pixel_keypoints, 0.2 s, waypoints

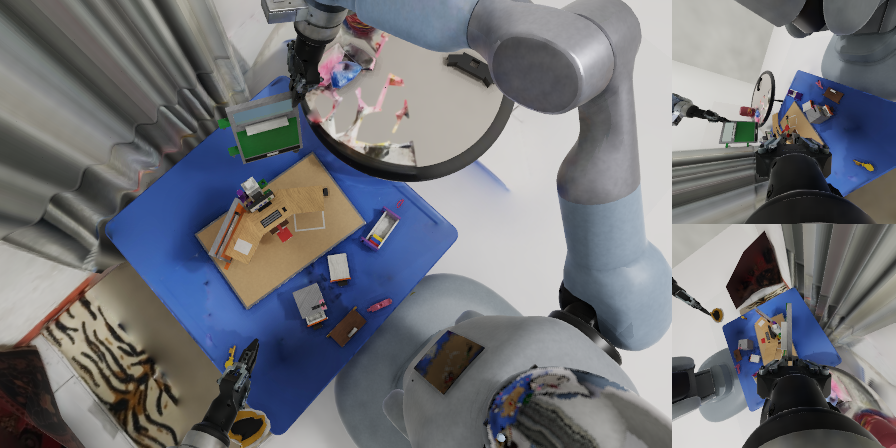R -78 -226 982, -26 44 86, -30 -88 36, 10. L -151 229 1000, 31 -68 67, -1 70 71, 16. Camera 1304, 0 -15 -99

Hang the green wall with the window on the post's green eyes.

R472256521461326523459314519 L392767500
